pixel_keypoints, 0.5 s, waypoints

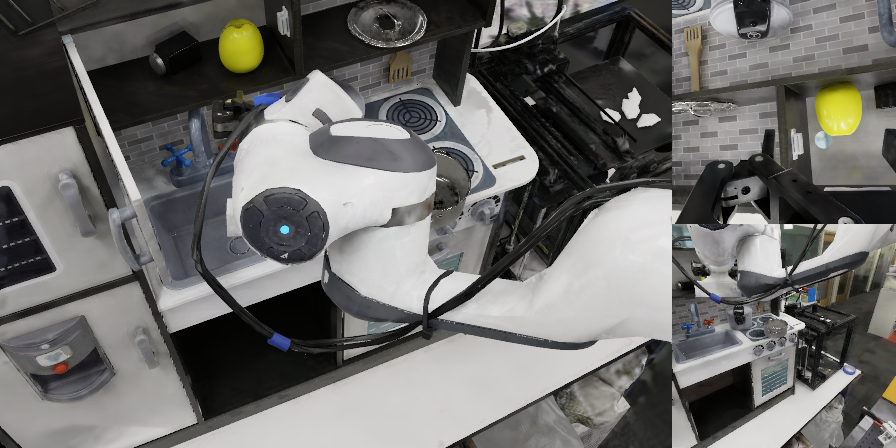R -75 -153 863, -11 -46 88, -99 3 -11, 79. Camera 1399, 0 -60 -80

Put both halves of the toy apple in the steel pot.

R387276600436249587360239594
